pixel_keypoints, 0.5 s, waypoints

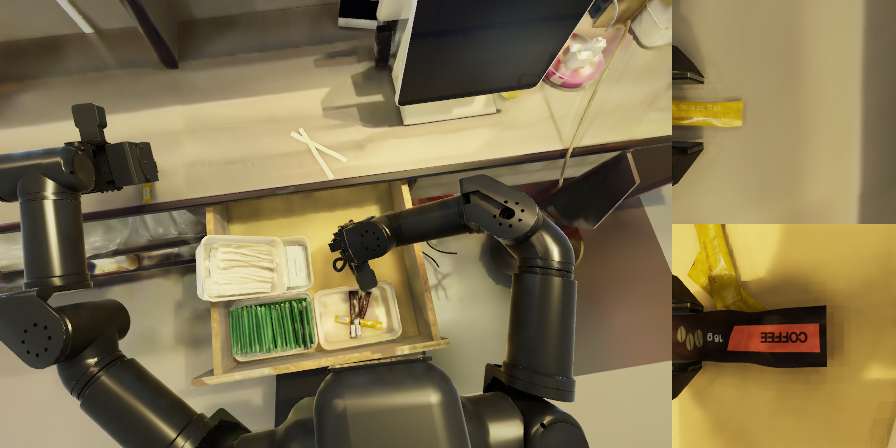R 26 48 970, -11 1 99, -93 36 -10, 33. L -490 -142 819, -7 -20 98, 99 -14 4, 44. Camera 772, 0 -26 -96

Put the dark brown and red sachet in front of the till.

R517521439518515446503524447 L274420437322416445291417447
